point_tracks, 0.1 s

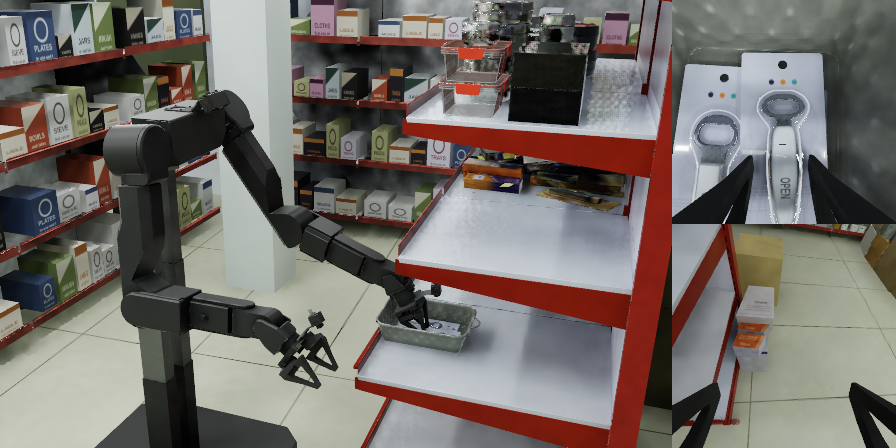R -25 331 1543, 75 63 -17, -36 18 -92, 99. L 241 286 1926, 51 84 16, -29 34 -89, 43. Base. Camera 625, 0 -94 -34
0: (284.1, 338.3, 1.564)
1: (334.3, 364.7, 1.598)
2: (313.9, 384.9, 1.489)
10: (402.0, 292.0, 1.907)
11: (421.7, 333.7, 1.898)
12: (425.8, 322.8, 1.954)
base: (0.000, 0.000, 0.000)

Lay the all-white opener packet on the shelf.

10: (402.0, 292.1, 1.907)
11: (421.7, 333.7, 1.898)
12: (425.6, 323.1, 1.953)
